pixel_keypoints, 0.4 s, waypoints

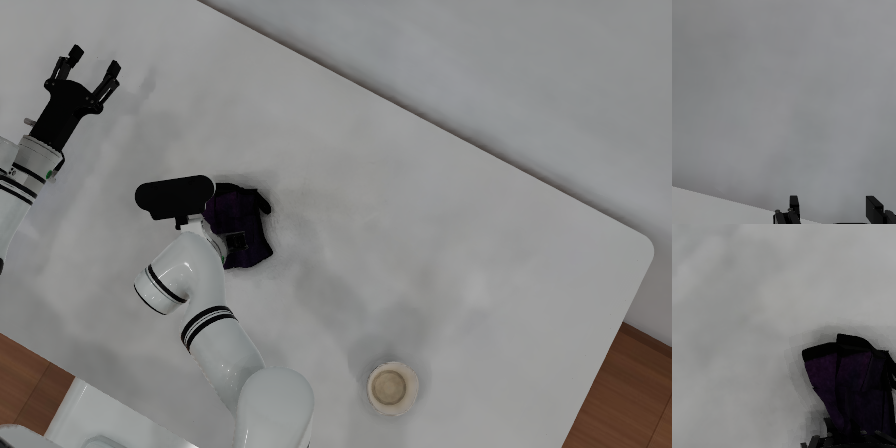R -170 25 1204, 1 -10 99, 98 -20 -4, 14. L -347 -230 1160, 44 -87 22, 88 37 -30, 62. Camera 1219, 0 -18 -98

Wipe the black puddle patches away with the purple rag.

R410553498414537498427534498
